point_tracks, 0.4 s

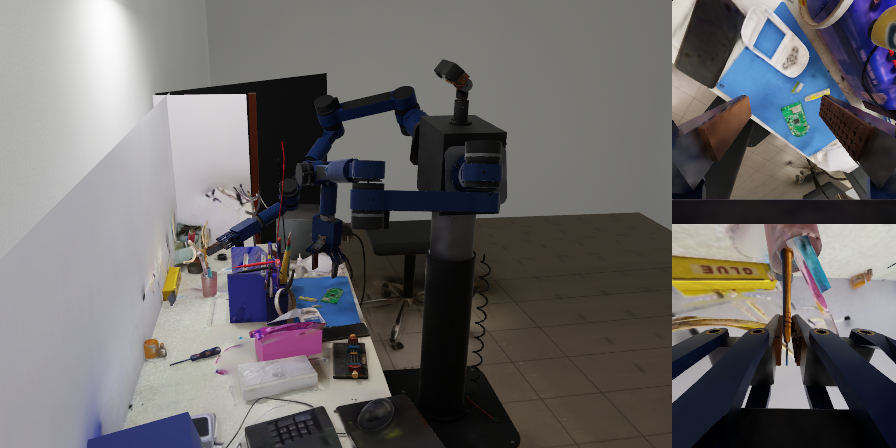R -415 89 2006, -78 50 -37, 48 11 -87, 9. L -35 146 1864, -6 90 42, -79 -30 53, 67. Camera 918, 0 -94 -34
0: (240.8, 232.5, 2.050)
1: (209.0, 250.3, 2.018)
2: (211.6, 251.6, 1.993)
10: (326.5, 236.7, 1.813)
11: (313.7, 266.9, 1.887)
12: (335.8, 276.5, 1.841)

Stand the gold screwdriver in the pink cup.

0: (240.6, 239.5, 2.059)
1: (209.4, 257.6, 2.023)
2: (211.2, 258.5, 2.006)
10: (326.5, 236.7, 1.813)
11: (313.5, 266.8, 1.887)
12: (336.0, 276.6, 1.841)
